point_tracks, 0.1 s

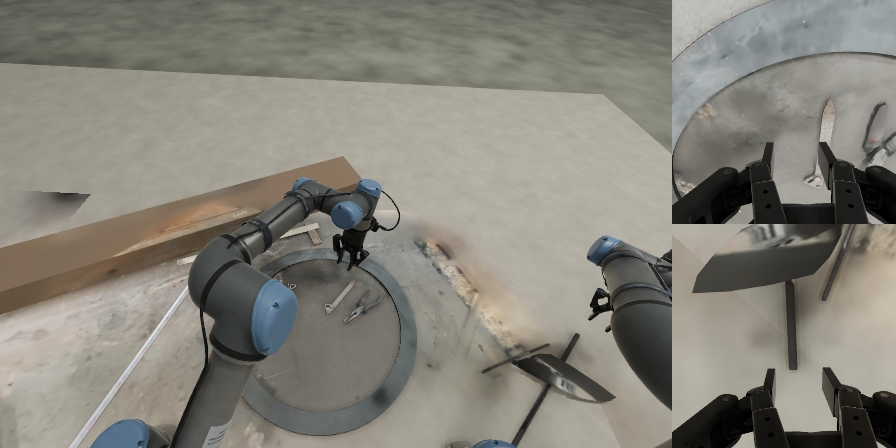R 790 294 912, -16 73 66, -66 -58 48, 42. L 31 140 1074, -22 81 54, 79 47 -38, 41. Camera 977, 3 -66 -75
0: (632.9, 299.8, 0.833)
1: (611.8, 330.2, 0.898)
2: (589.6, 315.0, 0.927)
10: (353.5, 237.1, 1.009)
11: (351.9, 268.5, 1.062)
12: (338.0, 259.5, 1.086)

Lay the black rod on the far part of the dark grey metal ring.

0: (620.9, 310.4, 0.854)
1: (602.4, 337.5, 0.924)
2: (580.8, 322.2, 0.955)
10: (353.5, 237.1, 1.009)
11: (351.8, 268.5, 1.062)
12: (338.0, 259.5, 1.086)
